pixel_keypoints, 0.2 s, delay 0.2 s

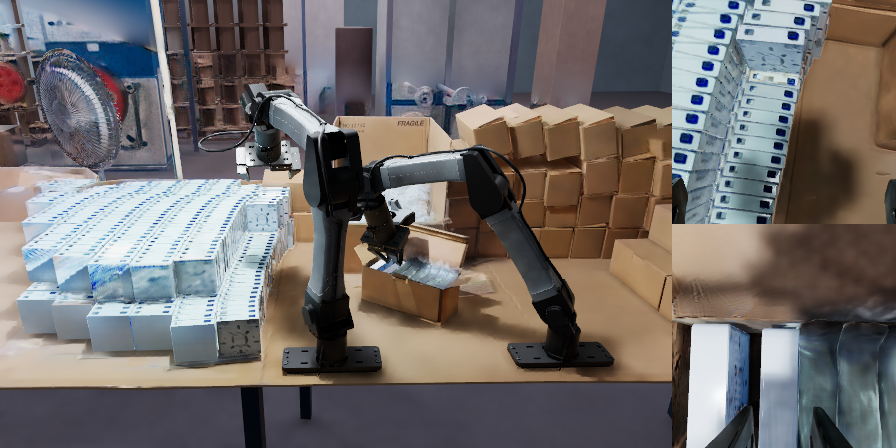R 139 84 1289, 31 69 65, 81 16 -56, 29. L -162 -118 1287, -10 49 87, 99 -7 15, 98. Camera 664, 0 -93 -37

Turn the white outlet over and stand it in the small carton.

R557487430547516455569531462 L433381500459425500407429500
